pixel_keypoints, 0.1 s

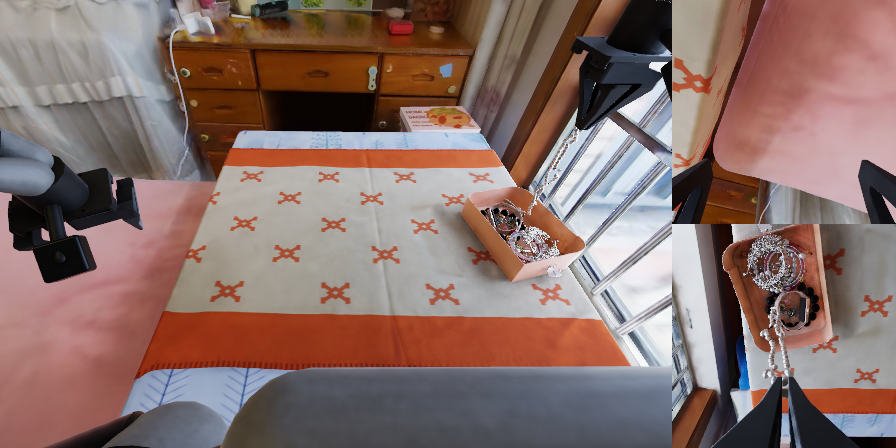R 336 -139 405, 0 67 74, -100 0 0, 4. L -341 13 443, -11 50 86, -90 32 -30, 89. Base. Camera 438, 0 -69 -73

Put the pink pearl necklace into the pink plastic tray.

R798234567744376552730376552 L211437500226531501310495500 B500500500
